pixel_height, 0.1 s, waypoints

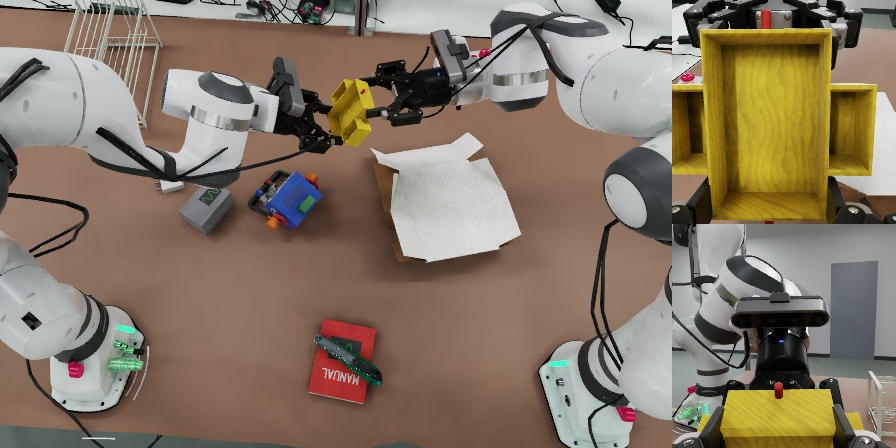R 60 757 632, -98 -1 -20, -20 0 98, 73. L 10 833 622, 84 51 18, 21 1 -98, 74. Camera 1110, 1 90 43, 100 -1 0

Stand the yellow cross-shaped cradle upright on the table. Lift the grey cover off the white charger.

R364099353500500500460 L338126278500500501469
